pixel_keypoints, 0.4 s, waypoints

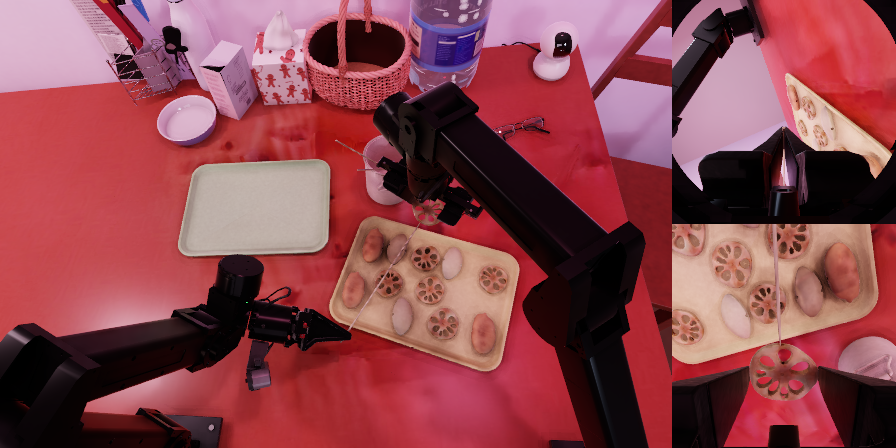R 150 -25 738, 18 40 90, -78 -50 38, 56. L 12 170 687, 97 21 14, -17 17 97, 1. Camera 778, -9 -49 -87

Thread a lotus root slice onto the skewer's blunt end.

R589426496608496498571465496 L431643500507663497509665503
